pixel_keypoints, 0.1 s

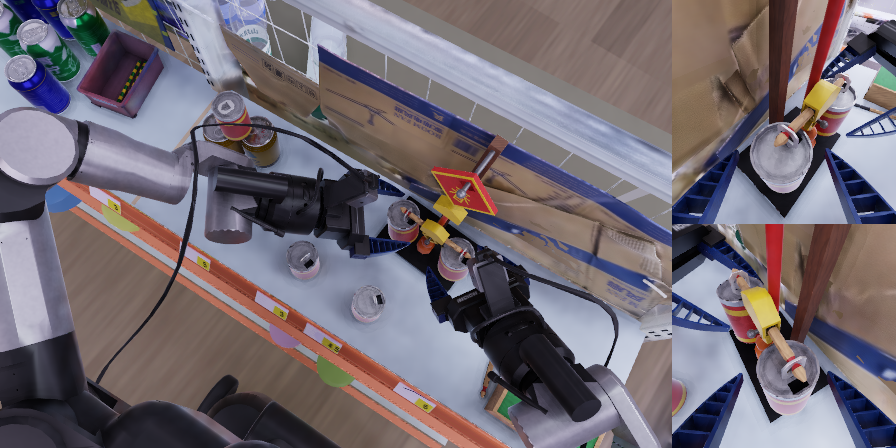R 195 65 781, -26 -54 80, 92 -39 4, 85. L 102 -8 798, 92 12 38, 4 92 -39, 84. Camera 843, 0 -29 -96

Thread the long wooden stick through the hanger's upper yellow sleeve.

R663642489593584490655544489 L490477496561538495555447498
